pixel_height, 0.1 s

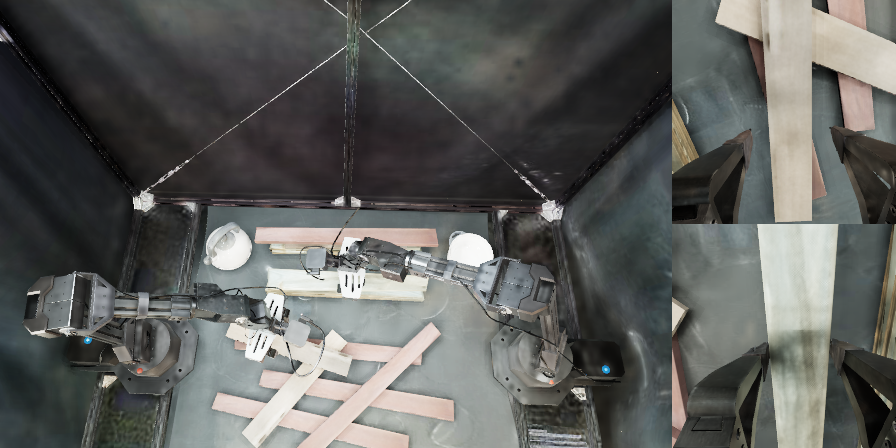R 16 1169 367, -24 97 0, 3 1 100, 46. L -135 1153 220, 27 96 -9, -30 0 -95, 62. Camera 1251, 0 91 41, 100 0 0

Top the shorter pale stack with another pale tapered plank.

R342279084500500501489 L282338094500501500501
